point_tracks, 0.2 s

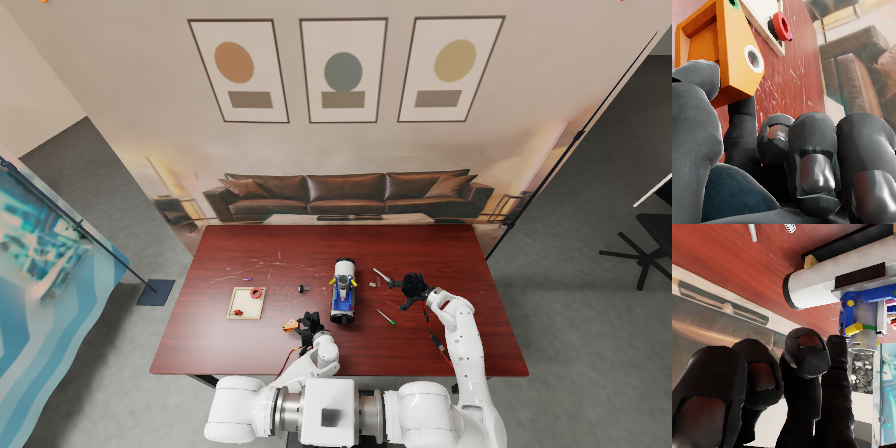R 252 288 1098, -39 68 63, 30 74 -61, 73, tips -77 -109 163, -51 -199 171, -30 -151 102, -14 -149 95, -2 -130 70. L -172 444 1219, -84 30 45, 6 -78 62, 14, tips -18 142 198, -6 156 185, -1 133 118, 2 131 100, 14 126 83. Camera 1282, -2 -63 -77
0: (417.3, 280.5, 1.023)
1: (394.8, 287.0, 1.126)
2: (405.2, 308.0, 1.070)
3: (-0.077, -0.109, 0.163)
4: (-0.051, -0.199, 0.171)
5: (-0.030, -0.151, 0.102)
6: (-0.014, -0.149, 0.095)
7: (-0.002, -0.130, 0.070)
10: (319.0, 321.7, 1.165)
11: (297.3, 321.5, 1.230)
12: (296.1, 329.4, 1.208)
13: (-0.018, 0.142, 0.198)
14: (-0.006, 0.156, 0.185)
15: (-0.001, 0.133, 0.118)
16: (0.002, 0.131, 0.100)
17: (0.014, 0.126, 0.083)

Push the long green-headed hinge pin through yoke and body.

0: (417.3, 280.5, 1.023)
1: (394.8, 286.8, 1.126)
2: (405.3, 308.2, 1.069)
3: (-0.076, -0.109, 0.163)
4: (-0.051, -0.198, 0.171)
7: (-0.003, -0.130, 0.070)
10: (314.2, 316.4, 1.133)
11: (294.4, 318.2, 1.206)
12: (293.3, 324.5, 1.188)
